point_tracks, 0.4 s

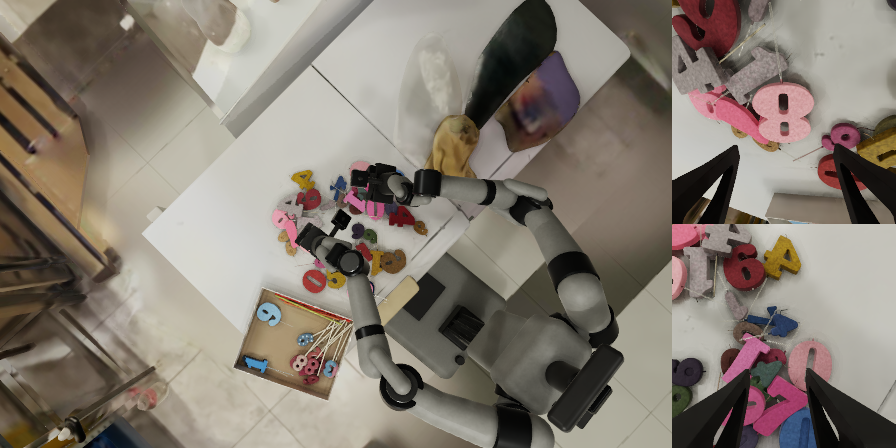R 80 -110 1268, -56 -5 83, 10 -99 1, 47. L -59 54 1283, -25 -5 97, 77 59 23, 77. Camera 1366, 0 -6 -100
0: (393.0, 183.5, 1.169)
1: (363.3, 196.6, 1.268)
2: (365.7, 172.8, 1.268)
10: (324.5, 247.4, 1.167)
11: (328.2, 253.1, 1.294)
12: (301.5, 233.1, 1.272)

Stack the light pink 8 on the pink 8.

0: (393.3, 183.7, 1.169)
1: (363.2, 196.5, 1.267)
2: (365.8, 172.4, 1.268)
10: (323.2, 245.8, 1.176)
11: (327.6, 251.7, 1.303)
12: (300.4, 232.1, 1.282)
